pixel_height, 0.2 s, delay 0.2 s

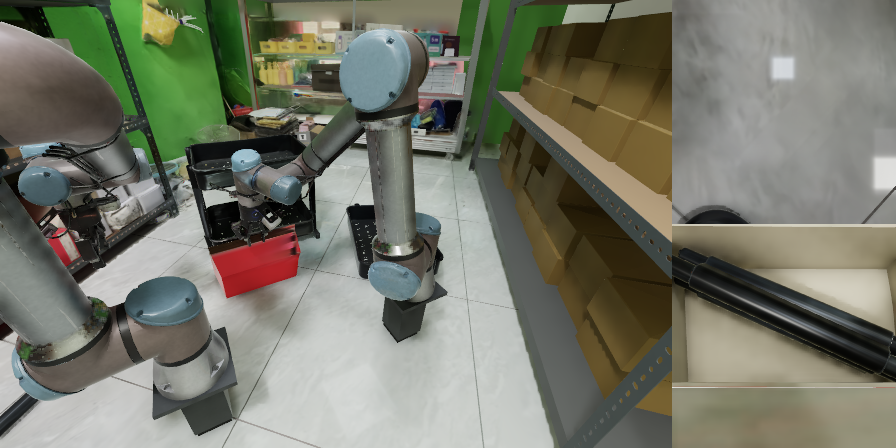R -264 572 813, -9 98 18, 88 -1 47, 42. L -637 514 643, 1 100 0, 44 0 -90, 87. Camera 835, 0 53 85, 100 0 0

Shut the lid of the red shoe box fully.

R253234265500500500499 L103258321500500500501
